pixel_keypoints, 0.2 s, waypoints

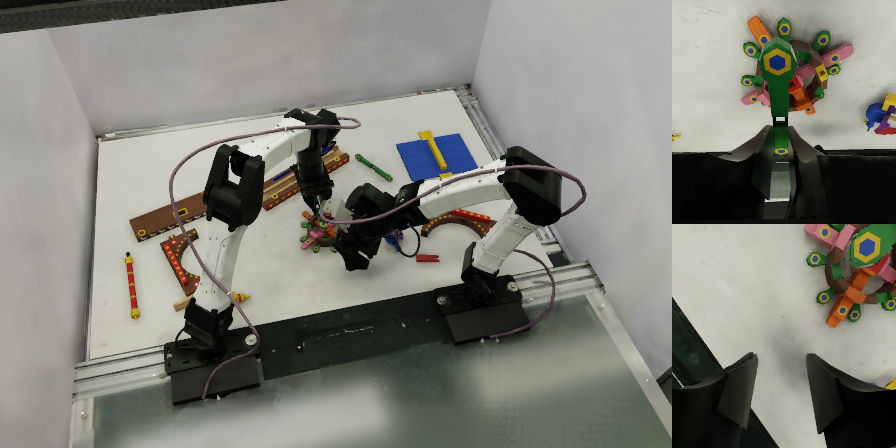R 38 75 1319, -56 37 74, 29 -75 60, 49. L -43 -39 1368, 4 57 82, 96 -25 13, 14. Camera 1148, 0 -62 -78

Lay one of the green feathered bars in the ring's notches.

R545523500507570494514531498 L488445521493493515486494518
